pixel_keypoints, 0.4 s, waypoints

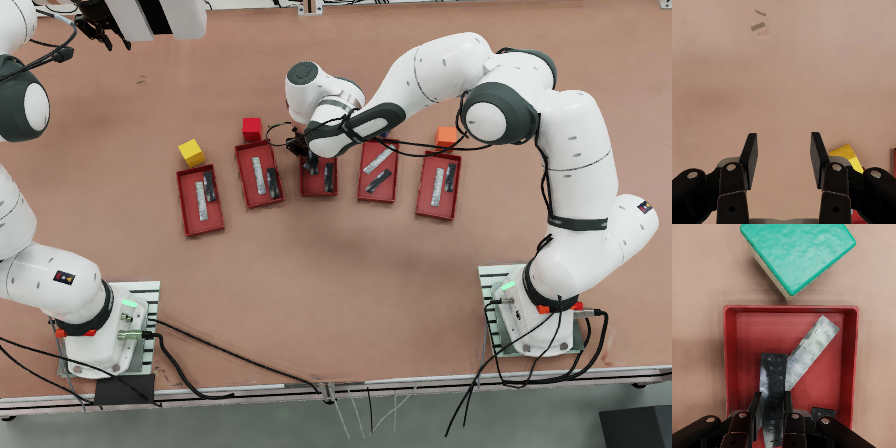R -65 -184 1383, 2 40 92, 100 -3 -1, 21. L -551 -453 1251, 1 40 92, 100 -4 1, 45. Camera 1214, 0 -40 -92

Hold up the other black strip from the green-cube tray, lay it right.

R469339378480382388487379385 L263178500298233500270235500
